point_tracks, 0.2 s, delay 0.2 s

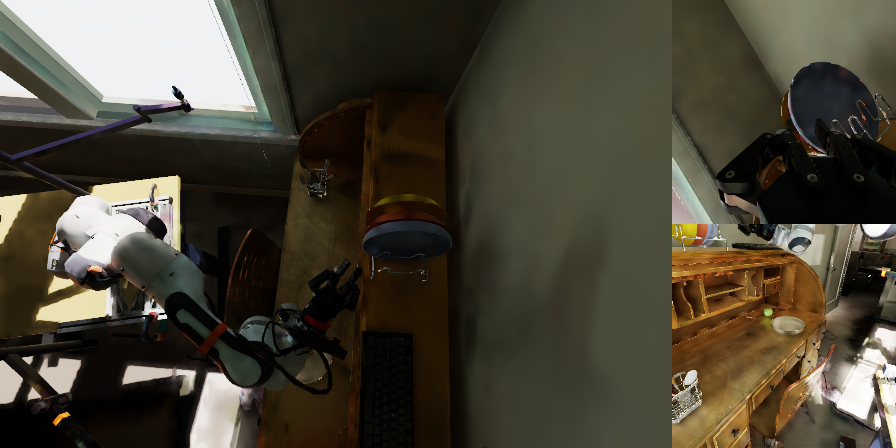R 37 104 716, 56 -82 -9, 78 48 40, 31. Camera 1270, 0 -28 -96
0: (323.3, 309.1, 0.727)
1: (343.5, 263.7, 0.706)
2: (359.8, 272.9, 0.726)

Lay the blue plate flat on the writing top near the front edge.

0: (325.0, 307.3, 0.725)
1: (344.3, 261.5, 0.703)
2: (361.0, 270.5, 0.722)
